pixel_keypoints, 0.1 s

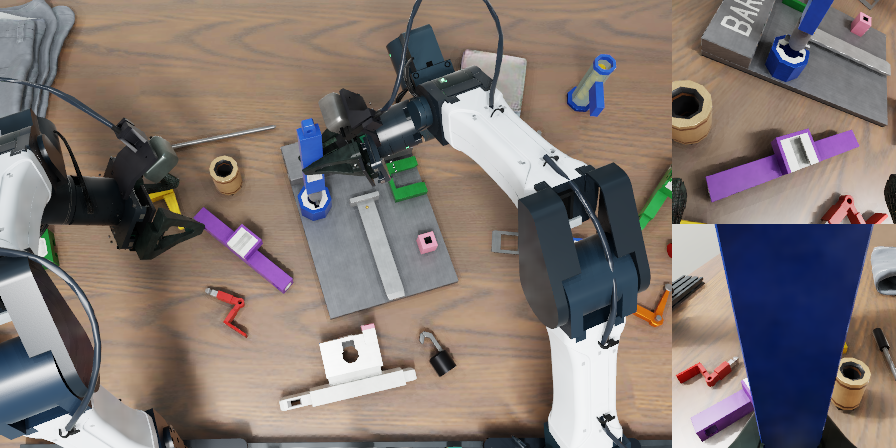R -33 -78 831, -92 35 16, -28 -90 33, 16. L -198 -24 841, 75 2 66, 48 66 -58, 90. Camera 925, 0 -33 -95

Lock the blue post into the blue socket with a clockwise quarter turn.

R562357500476420503473399497 L253466535361498492342417507
